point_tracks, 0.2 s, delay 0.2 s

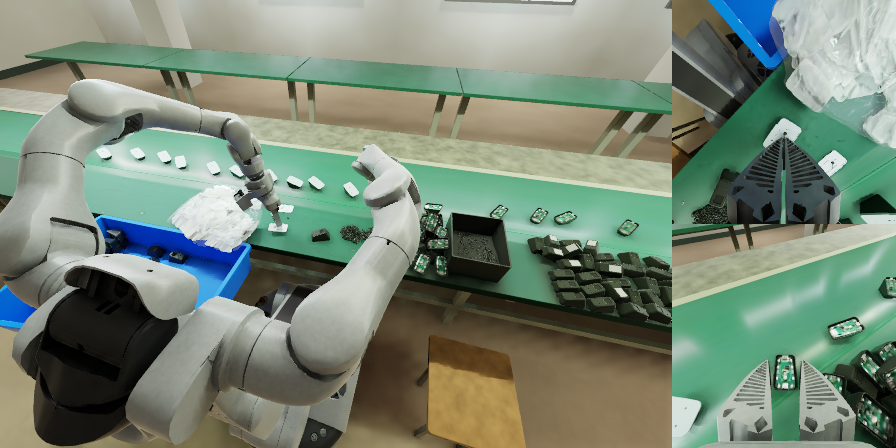R 236 -107 1101, 41 26 87, 71 51 -49, 55. L -222 -2 1014, 13 63 76, -54 -60 59, 1. Camera 751, 1 -70 -71
0: (385.2, 187.7, 0.996)
1: (385.1, 194.6, 1.119)
2: (399.7, 202.7, 1.082)
10: (268.2, 201.6, 0.922)
11: (277.4, 221.8, 1.020)
12: (279.6, 225.0, 1.008)

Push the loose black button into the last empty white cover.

0: (385.1, 190.4, 1.007)
1: (385.0, 196.9, 1.130)
2: (399.7, 205.1, 1.093)
10: (271.8, 204.0, 0.928)
11: (280.5, 223.8, 1.026)
12: (282.6, 226.9, 1.014)
